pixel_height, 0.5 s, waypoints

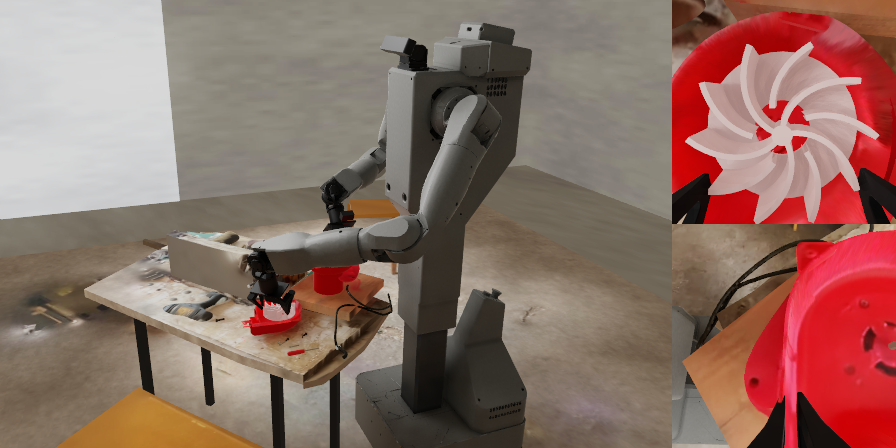R 32 787 1903, 23 75 -62, -93 -1 -35, 7. L -191 892 1676, 12 95 29, 92 0 -40, 88. Camera 949, 0 34 94, 100 0 0

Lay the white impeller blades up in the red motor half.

R345249162500500500493 L275281148500495501490
